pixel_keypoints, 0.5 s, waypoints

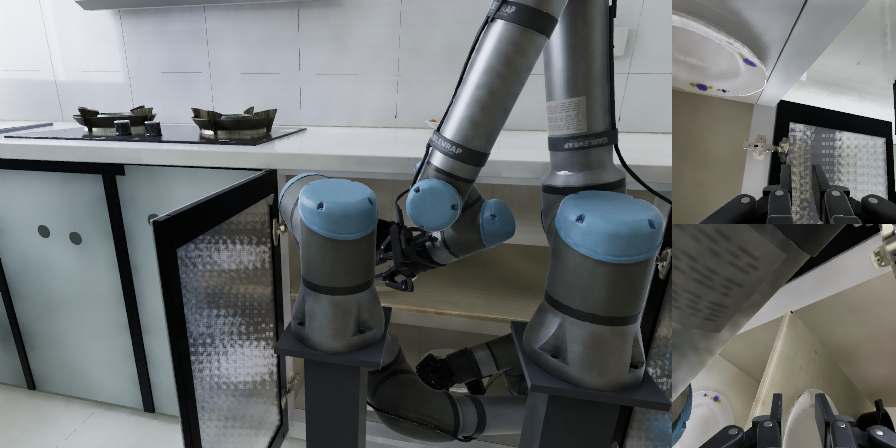R 91 103 926, -61 34 71, -9 -93 36, 29. L 185 410 1045, -91 39 11, 7 41 -91, 20. Camera 863, 0 -95 -31

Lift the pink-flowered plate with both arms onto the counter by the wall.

R579583578543601585546577582 L617716500574748503571734497
